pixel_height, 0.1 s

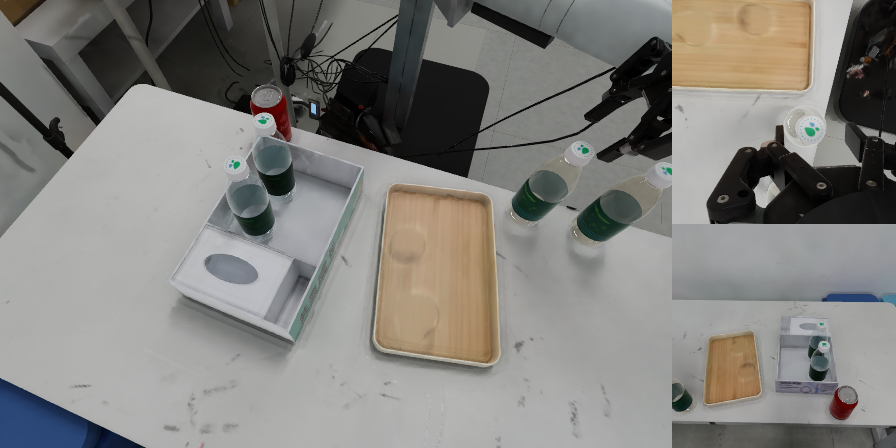R 340 377 323, -37 93 2, 6 0 100, 59. Camera 595, 0 89 46, 100 0 0

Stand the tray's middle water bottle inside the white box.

R588147194500500500499
